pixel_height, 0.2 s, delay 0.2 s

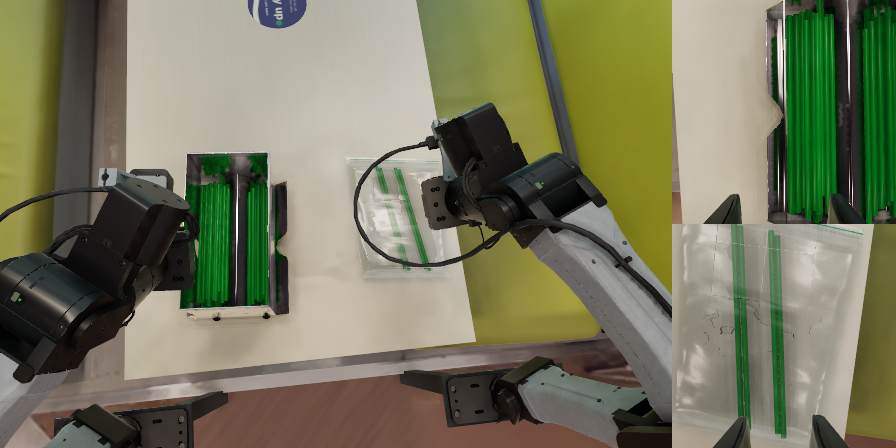R 189 644 224, -7 94 32, 97 0 24, 24. L -185 590 138, -3 89 45, 100 1 4, 34. Camera 832, 5 96 27, 100 -5 0

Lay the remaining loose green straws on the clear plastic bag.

done
